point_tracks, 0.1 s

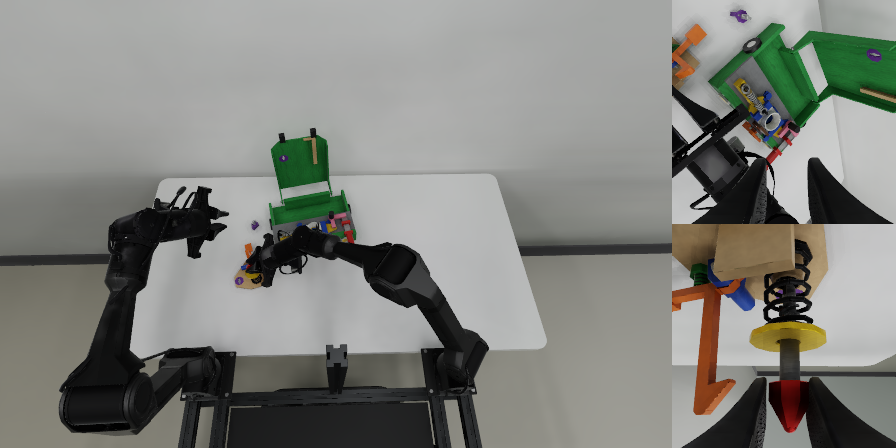R -231 117 960, -77 36 53, 5 86 -51, 21. L -258 -10 782, 33 -8 94, 24 -96 -17, 19. Camera 991, 1 -50 -87
0: (281.4, 253.1, 0.896)
1: (252.1, 260.1, 0.970)
2: (251.0, 273.8, 0.950)
10: (180.5, 224.2, 0.669)
11: (222.2, 211.2, 0.779)
12: (219.0, 228.1, 0.785)

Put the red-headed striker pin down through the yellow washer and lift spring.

0: (281.8, 254.3, 0.903)
1: (252.5, 264.4, 0.973)
2: (251.9, 271.1, 0.963)
10: (180.5, 224.3, 0.669)
11: (222.1, 211.3, 0.779)
12: (218.9, 228.1, 0.785)
